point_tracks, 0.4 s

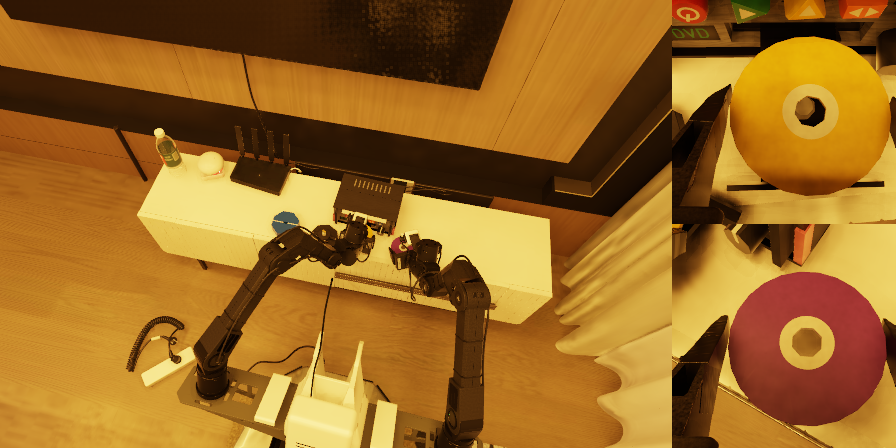R 220 78 1419, -22 -40 89, 96 -22 14, 80. L 82 34 1456, 25 -33 91, 95 27 -17, 80. Camera 1320, 1 -51 -86
0: (418.2, 265.8, 1.312)
1: (389.2, 251.6, 1.412)
2: (418.1, 244.6, 1.426)
10: (352.7, 247.9, 1.346)
11: (374.9, 238.3, 1.447)
12: (346.2, 230.2, 1.464)

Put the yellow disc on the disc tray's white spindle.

0: (418.2, 265.8, 1.312)
1: (395.1, 250.2, 1.415)
2: (412.3, 246.0, 1.423)
10: (352.9, 247.5, 1.351)
11: (369.0, 236.3, 1.456)
12: (352.0, 231.6, 1.466)
